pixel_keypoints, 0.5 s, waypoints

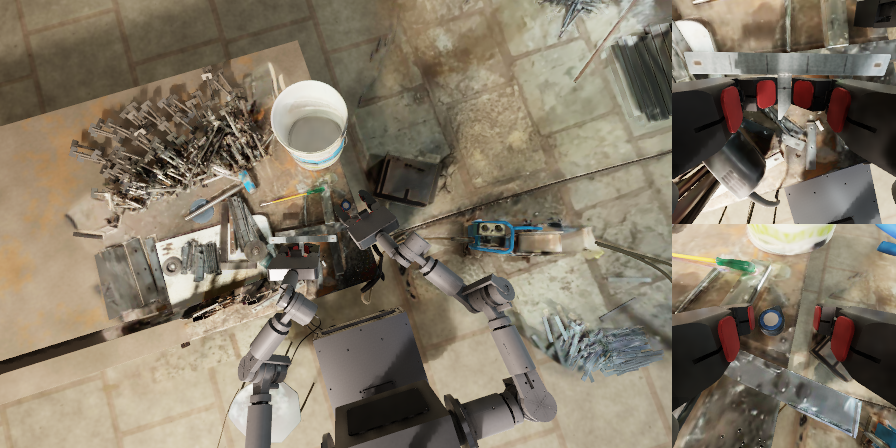R 64 -96 1420, -34 -48 81, 85 -52 5, 106. L -146 98 1365, 1 -26 96, 100 2 -1, 2. Camera 1420, 0 -9 -100

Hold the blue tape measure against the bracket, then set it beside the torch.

R525486504 L463549500469534500465534500
